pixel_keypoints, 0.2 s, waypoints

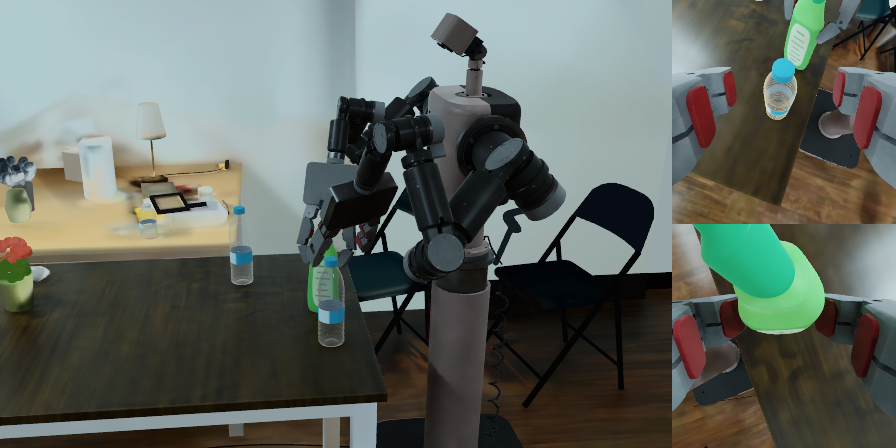R -31 103 1926, -11 99 -7, -96 -9 25, 58. L 5 64 1688, -20 53 82, 91 -22 37, 106. Camera 896, 0 -94 -34

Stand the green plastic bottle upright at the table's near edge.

R493492501502562501475558499 L514500500526532500477551500
